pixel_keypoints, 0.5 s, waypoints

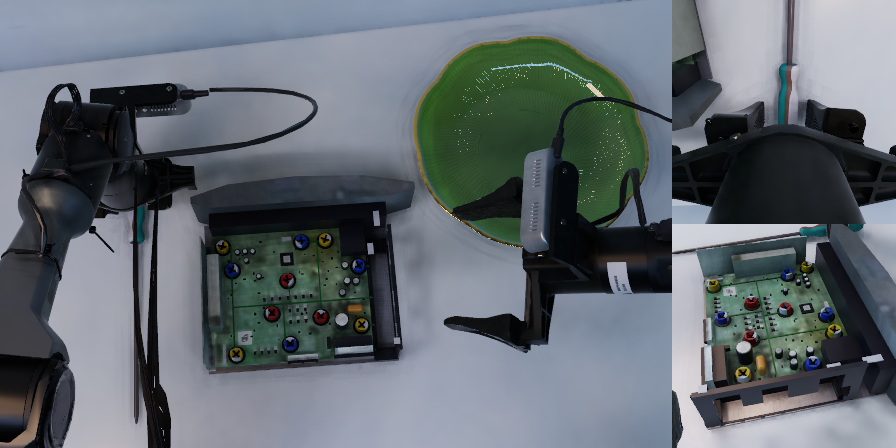R 118 38 869, -86 6 50, 11 -94 31, 99. L -211 -27 1000, -1 22 98, -100 7 -3, 40. Camera 960, 0 -32 -95

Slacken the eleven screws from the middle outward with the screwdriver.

R755553500621658499631468501 L240433431229470440309454443
